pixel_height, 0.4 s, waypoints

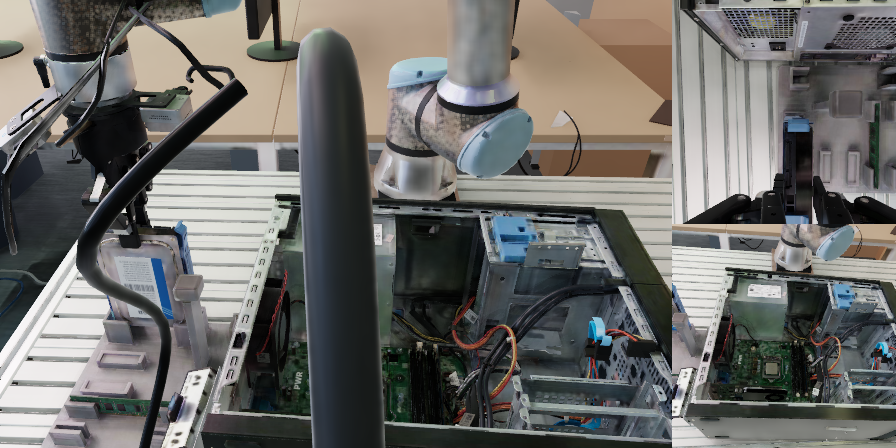R -237 391 546, 0 100 0, -8 0 -100, 27. Camera 567, 0 57 82, 100 0 0

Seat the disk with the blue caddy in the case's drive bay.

R129091349500500500474
